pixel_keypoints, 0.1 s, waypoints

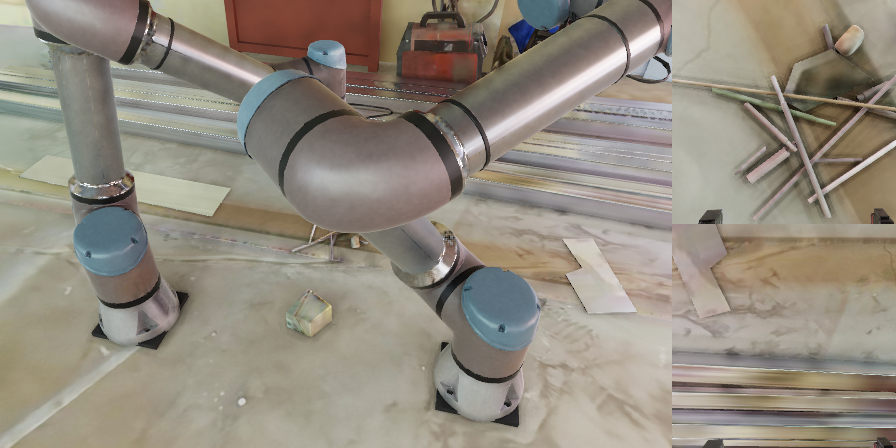R 399 -256 880, 11 38 92, -97 -16 19, 88. L -16 -111 1197, 1 76 65, -70 47 -54, 88. Camera 795, 0 -76 -65

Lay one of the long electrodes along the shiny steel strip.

L479396521471478513489441526
